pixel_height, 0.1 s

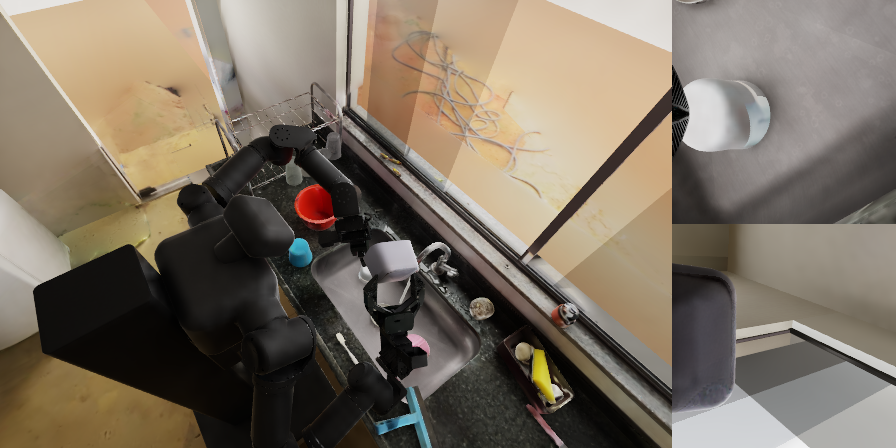R 145 719 398, -3 -70 71, 96 18 22, 94. L 119 1075 606, 26 96 0, 2 0 100, 0. Camera 1181, 0 81 59, 100 0 0

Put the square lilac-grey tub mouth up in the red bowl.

R381255502518492489460 L367263105
